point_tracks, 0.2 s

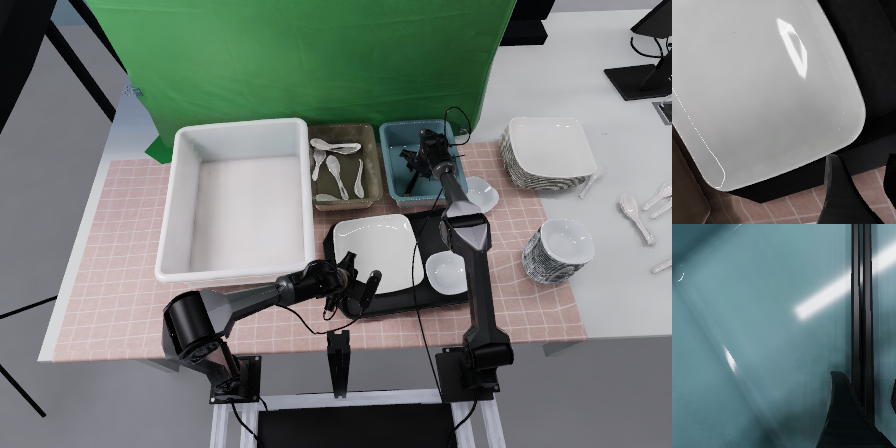R 260 -170 1249, 1 17 99, 87 49 -9, 29. L 29 146 984, 24 17 96, -39 92 -7, 28. Camera 1055, -1 -48 -87
0: (426.1, 157.8, 1.131)
1: (411.2, 166.8, 1.251)
2: (424.9, 174.2, 1.247)
10: (336.2, 281.0, 0.869)
11: (343.8, 291.3, 0.982)
12: (351.2, 273.7, 0.985)

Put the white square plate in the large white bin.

0: (427.3, 154.9, 1.113)
1: (411.9, 164.0, 1.234)
2: (426.0, 171.7, 1.229)
10: (337.5, 281.3, 0.869)
11: (344.6, 291.3, 0.982)
12: (351.7, 274.2, 0.986)
